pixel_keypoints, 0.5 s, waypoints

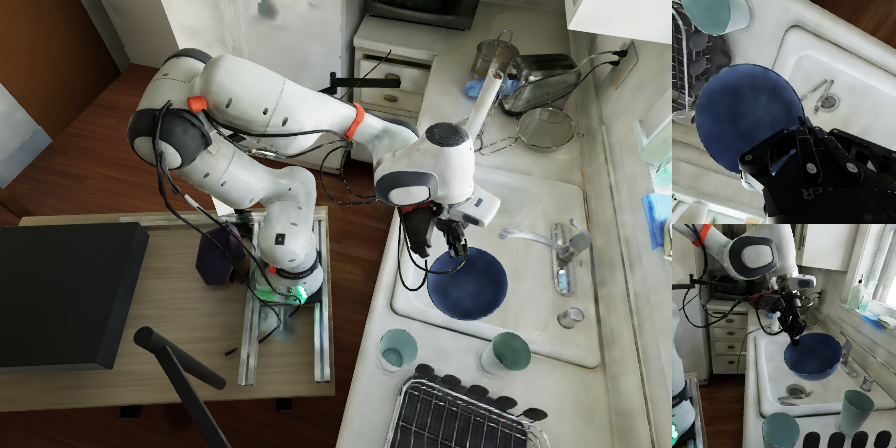R 276 65 839, 27 63 73, -9 -74 67, 5. Camera 981, 0 -54 -84

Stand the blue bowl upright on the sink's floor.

R598416675600466665596462656
